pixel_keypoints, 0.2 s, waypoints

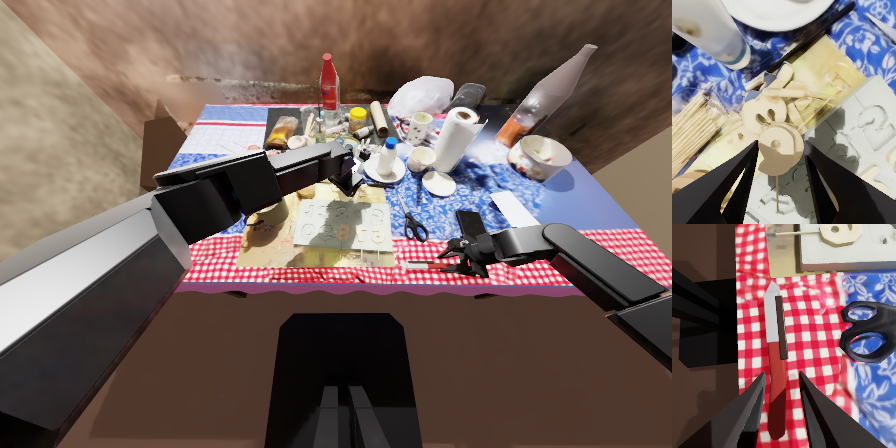R 309 115 543, -53 40 75, 9 -85 51, 37. L 40 -117 641, 21 33 92, 65 65 -38, 51. Base. Camera 546, 0 -50 -87

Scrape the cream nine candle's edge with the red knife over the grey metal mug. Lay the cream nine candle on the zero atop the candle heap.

R671529412620568419614533432 L506403420522451429505429439 B500500500
